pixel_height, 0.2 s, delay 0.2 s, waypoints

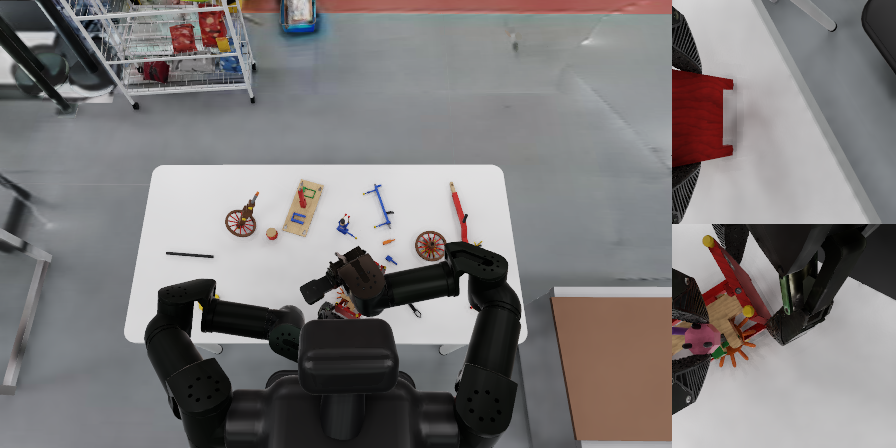R 24 1254 300, 2 100 0, -49 1 87, 27. L 20 1309 245, 25 86 43, -86 0 51, 74. Camera 1346, -1 93 37, 100 1 0

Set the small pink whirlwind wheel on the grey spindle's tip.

R348291086501501500473 L348314037500500500460
